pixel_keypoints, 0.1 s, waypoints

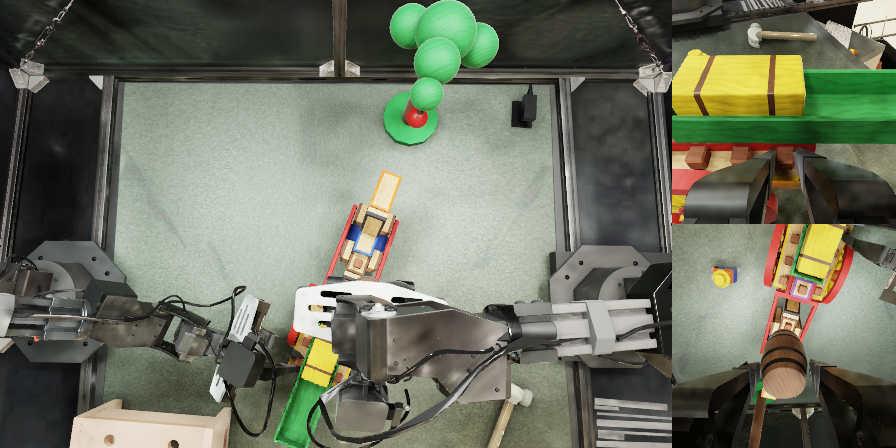R 37 82 571, 3 -2 100, -100 -8 3, 40. L -64 211 736, 82 37 44, -35 93 -13, 11. Camera 861, 0 -15 -99

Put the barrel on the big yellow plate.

R496730451505680463488675460 L388671502456711502462693499
